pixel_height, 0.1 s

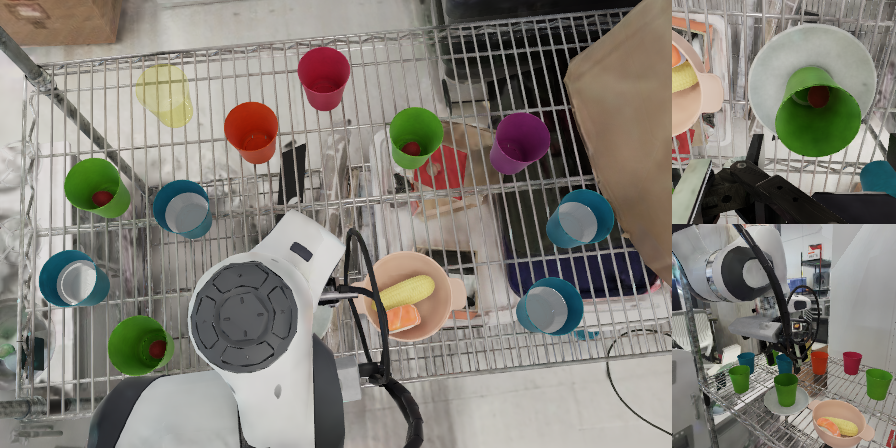R -69 729 101, -3 98 17, -98 0 -18, 89. Camera 855, 0 97 26, 100 0 0

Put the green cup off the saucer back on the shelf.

R279299082501500500500
